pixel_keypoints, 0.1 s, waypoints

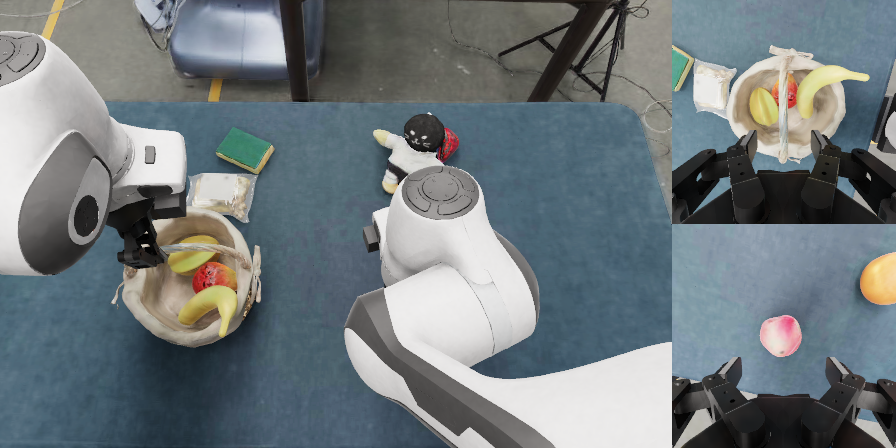R 104 137 706, 3 51 86, 96 -25 11, 85. L -241 13 634, 0 40 92, 13 91 -40, 55. Camera 859, -1 -41 -91

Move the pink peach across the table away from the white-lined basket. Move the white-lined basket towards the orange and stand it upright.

R566598537531664527591623533 L285452503322551504323480501
